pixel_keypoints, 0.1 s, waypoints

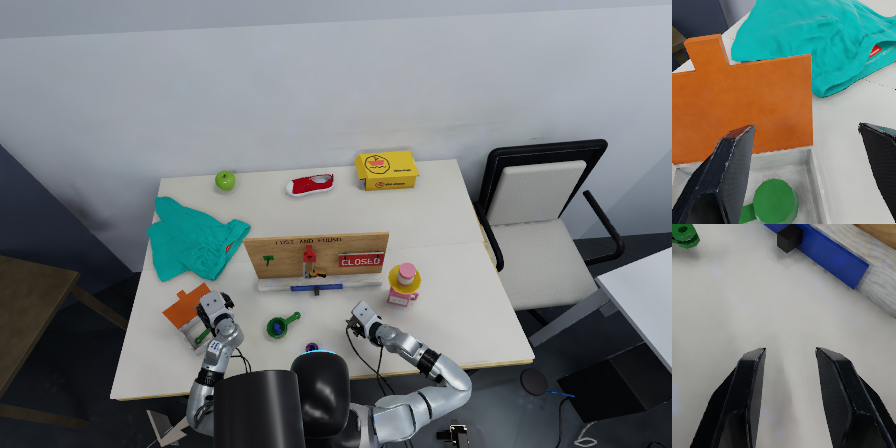R 48 283 1143, -60 -14 79, 67 -63 40, 29. L -364 225 1111, -53 -38 76, 82 -46 34, 60. Camera 1177, -1 -55 -84

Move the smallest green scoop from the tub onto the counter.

R543661500509650498522629502 L391649489396606499368628499
